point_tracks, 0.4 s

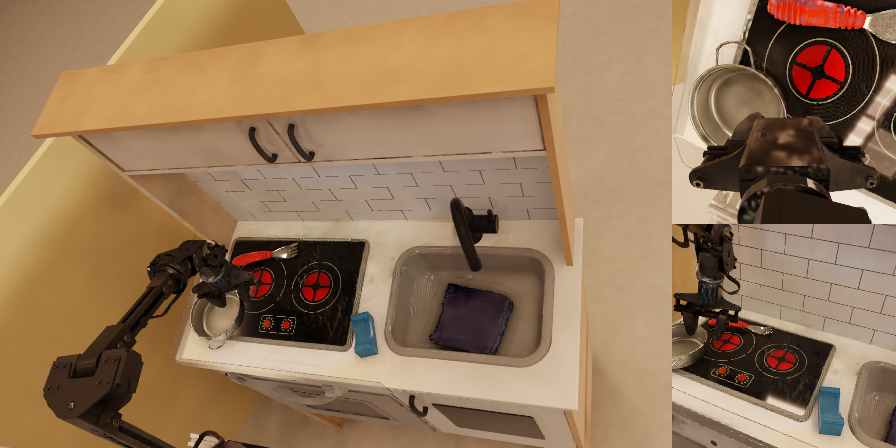R -171 121 999, 20 51 84, 96 -25 -8, 35. Camera 914, -38 -46 -80
0: (205.9, 264.4, 0.898)
1: (218.0, 300.6, 1.001)
2: (249.1, 292.6, 0.997)

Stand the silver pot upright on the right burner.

0: (212.2, 270.8, 0.922)
1: (224.5, 305.5, 1.024)
2: (253.1, 298.1, 1.020)
